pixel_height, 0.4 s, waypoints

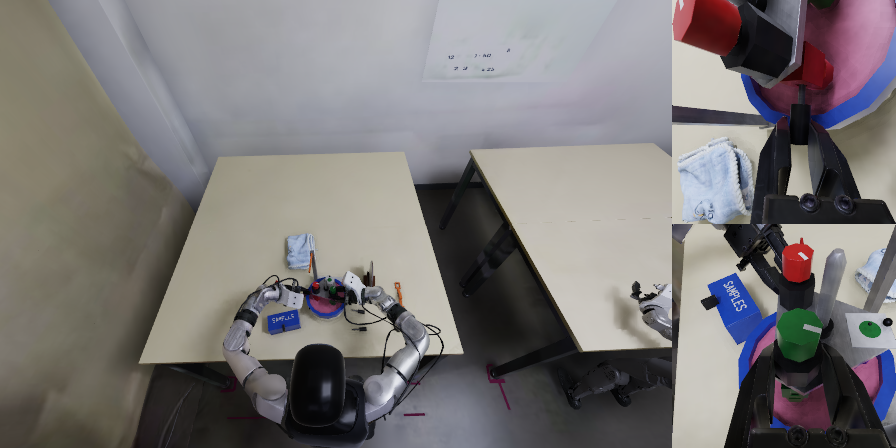R -26 930 402, -90 37 22, 28 10 96, 29. L -132 968 428, 71 63 33, -20 62 -76, 14. Camera 1072, -1 79 62, 100 2 0

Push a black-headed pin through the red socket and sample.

R333294142500500500471 L309293105501501500486
